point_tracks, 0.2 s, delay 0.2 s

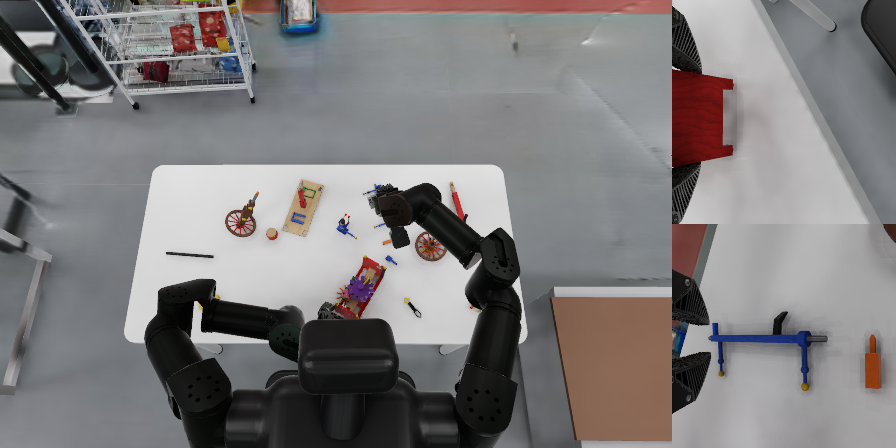R 141 -87 1401, -1 -16 99, -95 31 4, 25. L 33 262 1305, 26 -8 96, -86 -48 20, 74. Camera 1346, -1 -37 -93
0: (385.7, 200.5, 1.283)
1: (387.8, 194.2, 1.401)
2: (374.2, 198.6, 1.402)
10: (336.5, 325.6, 1.190)
11: (333.6, 305.2, 1.314)
12: (361.3, 321.8, 1.296)

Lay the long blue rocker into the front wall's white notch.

0: (385.5, 200.9, 1.288)
1: (387.8, 194.6, 1.405)
2: (374.0, 199.1, 1.407)
10: (336.5, 325.7, 1.190)
11: (339.6, 308.8, 1.310)
12: (355.1, 318.1, 1.300)
